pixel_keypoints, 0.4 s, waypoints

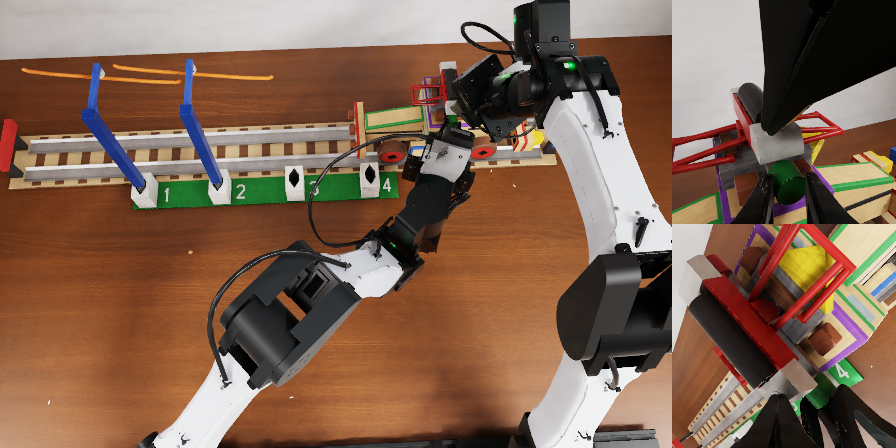R 182 -176 826, -36 -10 93, 54 78 30, 0. L 176 -145 854, 31 -90 30, 95 29 -12, 17. Camera 899, 0 -37 -93

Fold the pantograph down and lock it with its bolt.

R688303463623295459629313462 L594462500630366499599353500
